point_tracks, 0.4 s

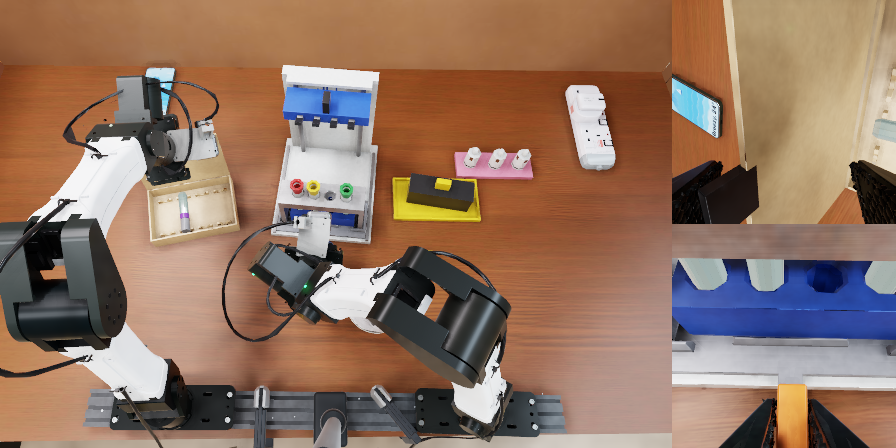R -34 38 913, 8 -43 90, 100 9 -4, 12. L -305 -135 887, -10 -11 99, 19 97 13, 63. Camera 886, 0 -41 -91
0: (310.7, 276.4, 0.805)
1: (310.2, 242.9, 0.914)
2: (326.7, 244.4, 0.913)
10: (154.8, 148.4, 0.768)
11: (177.5, 173.5, 0.892)
12: (167.4, 129.4, 0.882)

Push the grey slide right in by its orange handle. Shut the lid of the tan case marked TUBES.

0: (313.2, 232.9, 0.829)
1: (313.6, 205.5, 0.938)
2: (323.7, 206.3, 0.938)
10: (152.4, 175.6, 0.725)
11: (176.6, 196.5, 0.848)
12: (166.7, 154.7, 0.839)
